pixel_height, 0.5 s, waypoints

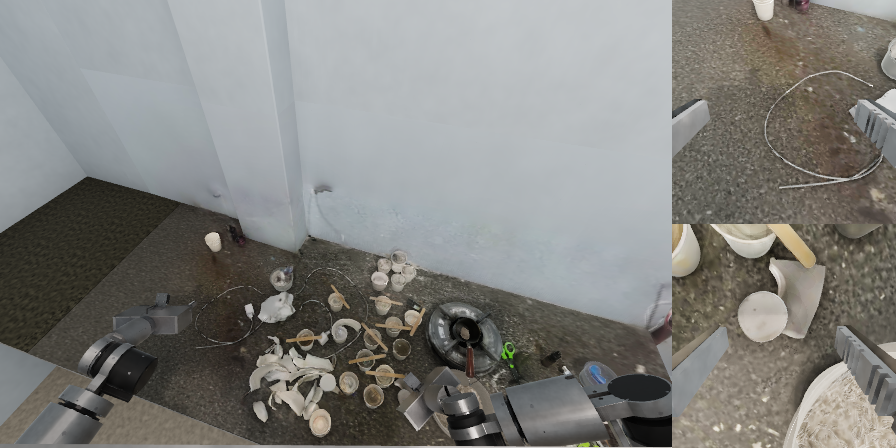R 209 871 232, -5 95 31, 78 -16 61, 57. L -444 741 422, -3 67 74, 100 2 2, 77. Base. Camera 956, 0 71 71, 100 0 0

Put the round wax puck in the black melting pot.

R410399074500497499499 L178304216500500500500 B500500500
